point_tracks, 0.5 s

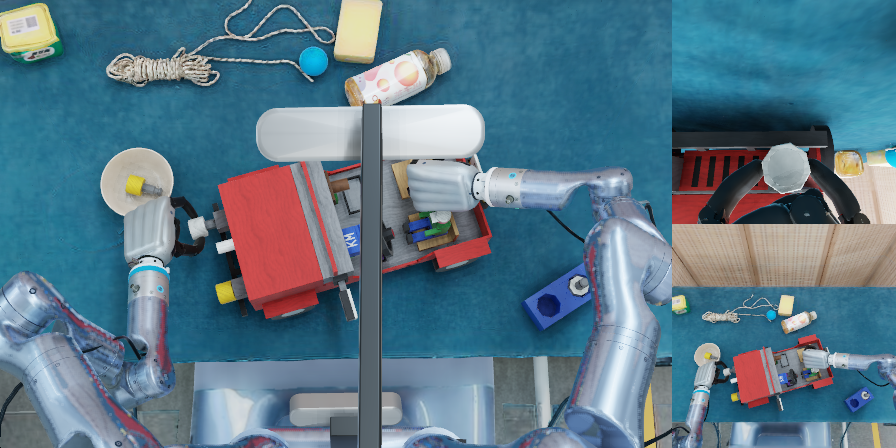R 159 -77 1330, 16 2 99, -96 22 15, 6, tips -26 101 103, -49 107 128, -53 87 95, -55 85 65, -70 83 53. L -219 8 1321, 74 -7 67, -29 -93 22, 30, tips 21 99 116, 44 120 138, 38 76 82, 48 75 63, 62 70 51. Camera 1346, 0 -25 -97
0: (432.8, 169.1, 1.212)
1: (444.1, 174.1, 1.328)
2: (428.1, 177.7, 1.332)
3: (-0.026, 0.101, 0.103)
4: (-0.049, 0.107, 0.128)
5: (-0.053, 0.087, 0.095)
6: (-0.055, 0.085, 0.065)
7: (-0.070, 0.083, 0.053)
10: (128.6, 235.2, 1.241)
11: (193.2, 214.2, 1.327)
12: (201.4, 243.9, 1.316)
13: (0.021, 0.099, 0.116)
14: (0.044, 0.120, 0.138)
15: (0.038, 0.076, 0.082)
16: (0.048, 0.075, 0.063)
17: (0.062, 0.070, 0.051)

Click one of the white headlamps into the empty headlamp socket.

0: (433.0, 169.9, 1.214)
1: (442.8, 175.4, 1.330)
2: (430.4, 178.3, 1.333)
3: (-0.027, 0.101, 0.104)
10: (137.4, 232.5, 1.241)
11: (204.1, 220.5, 1.324)
12: (207.4, 232.3, 1.319)
13: (0.022, 0.099, 0.117)
